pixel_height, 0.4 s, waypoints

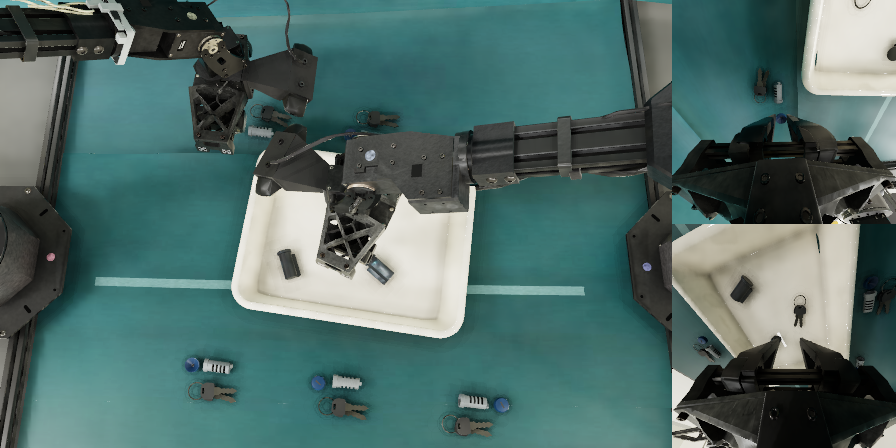R 23 737 219, 2 100 1, 44 -2 90, 35. L -155 753 378, -2 100 -2, -12 -2 -99, 18. Camera 797, -2 96 29, 100 2 0

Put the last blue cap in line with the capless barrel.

R364227062500501500501 L238125019500500500493
